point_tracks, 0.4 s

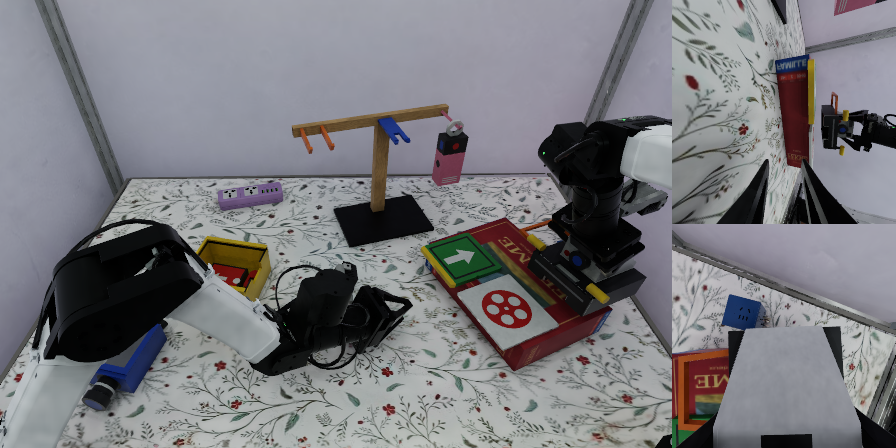R 412 52 688, 39 58 71, 39 60 -70, 70. L 112 149 733, 83 -7 56, 33 -75 -58, 33. Camera 647, -1 -76 -65
0: (595.1, 210.8, 0.603)
1: (570.1, 238.6, 0.720)
2: (615.7, 275.1, 0.656)
10: (343.9, 325.1, 0.666)
11: (407.8, 300.9, 0.717)
12: (394.9, 320.5, 0.748)

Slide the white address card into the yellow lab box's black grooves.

0: (595.1, 210.7, 0.603)
1: (573.6, 241.2, 0.715)
2: (612.0, 271.9, 0.661)
10: (376.9, 345.8, 0.643)
11: (446.8, 311.1, 0.666)
12: (439.5, 331.8, 0.701)
